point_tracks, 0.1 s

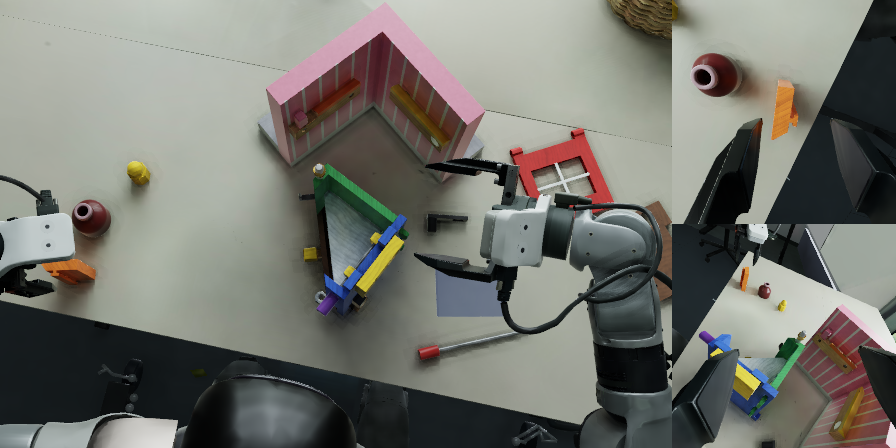R 93 -10 702, -92 -16 36, 11 -98 -15, 82. L -338 53 851, 25 23 94, 17 95 -28, 46. Camera 936, 0 -25 -97
0: (556.6, 234.4, 0.659)
1: (423.6, 264.8, 0.710)
2: (437.4, 162.1, 0.694)
10: (-22.0, 248.5, 0.738)
11: (52.7, 295.5, 0.842)
12: (49.5, 242.1, 0.860)

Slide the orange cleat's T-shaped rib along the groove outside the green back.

0: (556.4, 234.4, 0.659)
1: (423.4, 265.3, 0.710)
2: (437.2, 161.6, 0.694)
10: (-11.1, 254.5, 0.740)
11: (60.7, 301.0, 0.845)
12: (59.6, 245.9, 0.862)
